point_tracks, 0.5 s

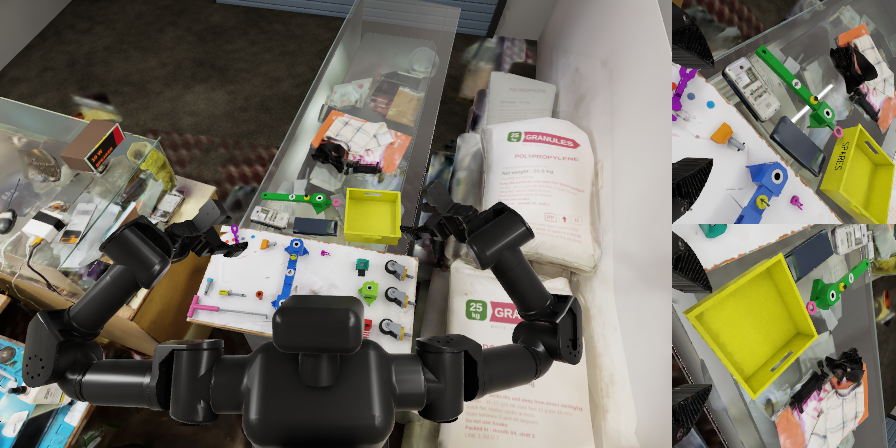R 220 -15 1147, -43 -8 90, 68 -69 26, 79. L -278 24 1110, 42 -7 90, 58 78 -21, 79. Camera 1091, 3 -55 -84
0: (439.9, 222.0, 1.039)
1: (401.4, 230.8, 1.134)
2: (423.1, 207.2, 1.160)
10: (205.5, 236.8, 1.001)
11: (245.8, 246.7, 1.099)
12: (227.0, 218.8, 1.120)

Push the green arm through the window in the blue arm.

0: (425.5, 225.1, 1.003)
1: (395.5, 246.8, 1.097)
2: (406.9, 222.3, 1.128)
10: (202.4, 228.6, 0.989)
11: (235.3, 250.9, 1.084)
12: (228.2, 223.0, 1.111)
